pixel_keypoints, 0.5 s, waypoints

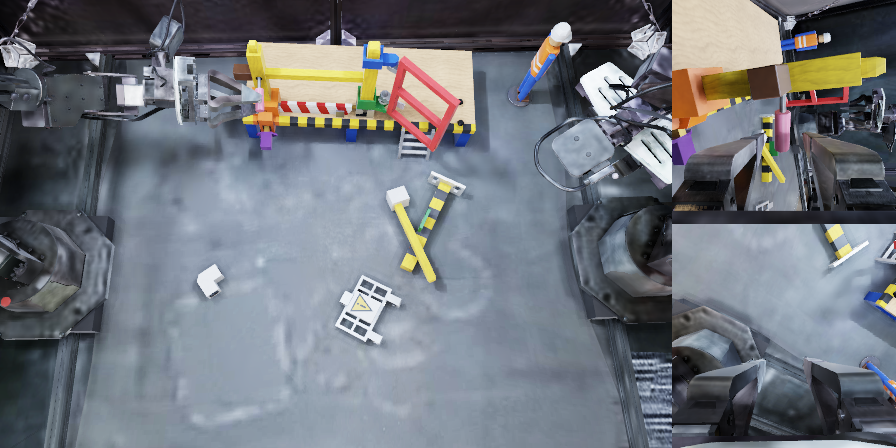R 336 -86 635, -1 30 95, -49 -83 26, 32. L -123 -181 726, 96 -4 27, 26 -16 -95, 29. Camera 787, 0 -31 -95

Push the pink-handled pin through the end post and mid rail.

R813332501767425502745382500 L337316503423310500419331506
